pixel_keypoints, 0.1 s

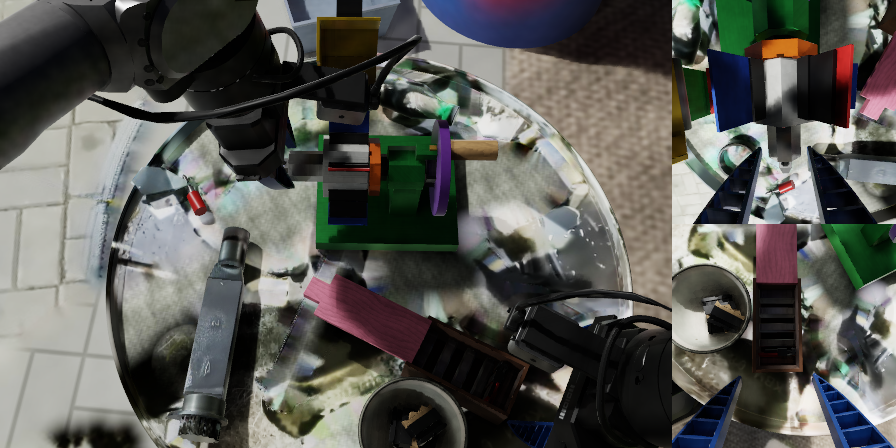R 192 159 715, -36 20 91, 46 -81 36, 72. L -54 -65 777, 23 40 88, -2 91 -41, 44. Camera 797, 0 -41 -91

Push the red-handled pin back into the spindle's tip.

R789749500681817499717683501 L400314504438443507441377500
